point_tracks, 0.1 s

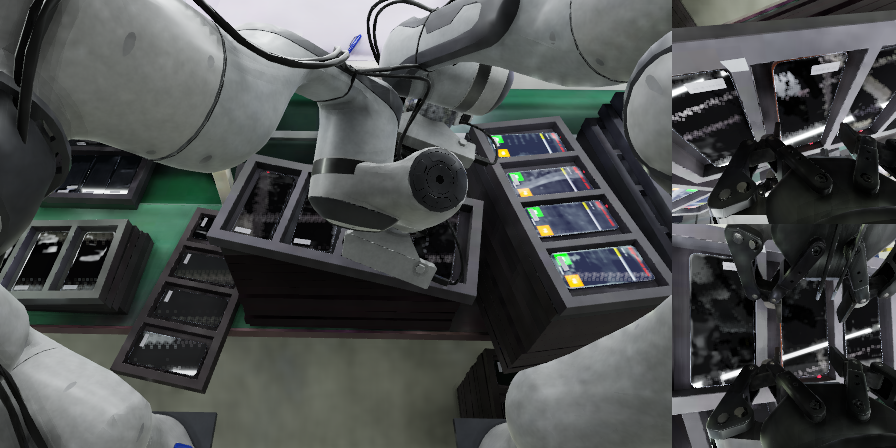R 100 -49 822, -31 78 55, -94 -35 -2, 67. L 77 -9 797, -10 11 99, -93 -38 -5, 77. Camera 991, 0 -62 -79
0: (413.8, 143.0, 0.756)
1: (409.5, 206.4, 0.823)
2: (367.1, 190.3, 0.821)
10: (392.3, 210.0, 0.678)
11: (353.5, 209.5, 0.795)
12: (401.6, 229.1, 0.799)

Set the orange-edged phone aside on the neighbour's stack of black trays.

0: (411.8, 147.2, 0.768)
1: (407.7, 209.1, 0.836)
2: (366.0, 193.9, 0.832)
10: (391.8, 214.4, 0.685)
11: (354.2, 212.4, 0.802)
12: (402.1, 231.3, 0.806)
